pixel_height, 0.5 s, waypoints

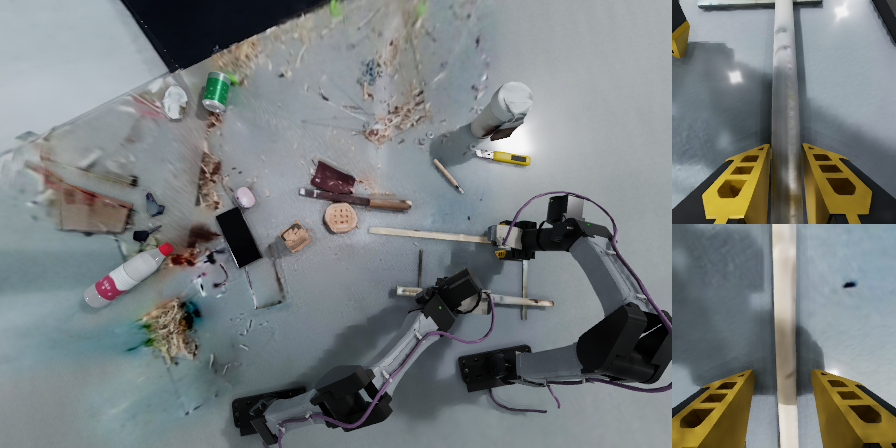R 474 900 55, -34 94 2, 9 1 100, 52. L 340 891 -95, 58 81 -4, -9 1 -100, 26. Camera 913, 1 99 11, 100 -1 0

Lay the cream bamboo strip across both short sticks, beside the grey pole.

R500241013500500500448 L456296024499500500527
